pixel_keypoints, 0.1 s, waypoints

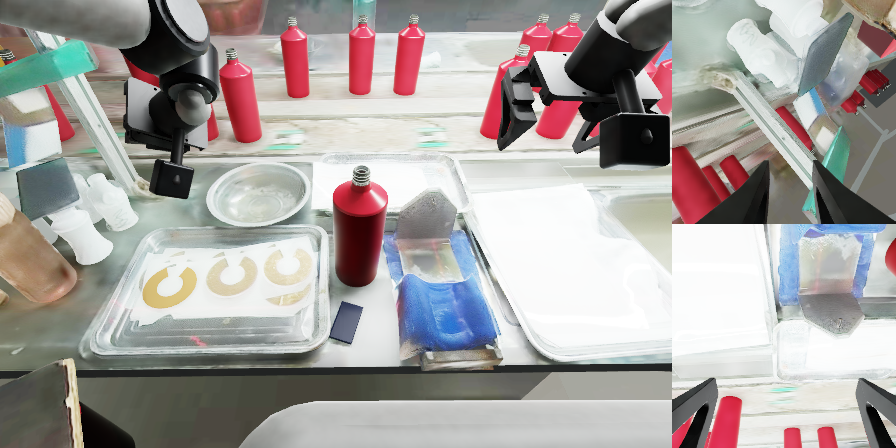R 244 -98 393, -2 50 87, -100 -4 0, 89. L -284 -123 481, -79 19 58, -60 -8 -79, 26. Base. Camera 467, -1 -71 -70

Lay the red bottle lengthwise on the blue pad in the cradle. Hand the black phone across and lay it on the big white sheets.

R775249476744391488652390483 L337328519277366511307380505 B500500500
